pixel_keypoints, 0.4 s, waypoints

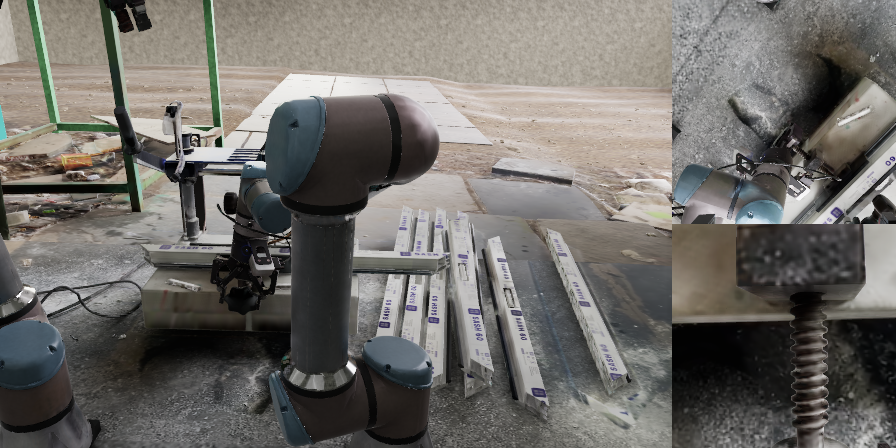R -213 178 1240, -19 93 31, 98 19 4, 76. L -351 -340 981, 23 86 45, -60 -24 76, 87. Camera 772, 1 -93 -37

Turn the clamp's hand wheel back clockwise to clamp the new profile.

R414544500382611501429623501 L276121501293215502314212498
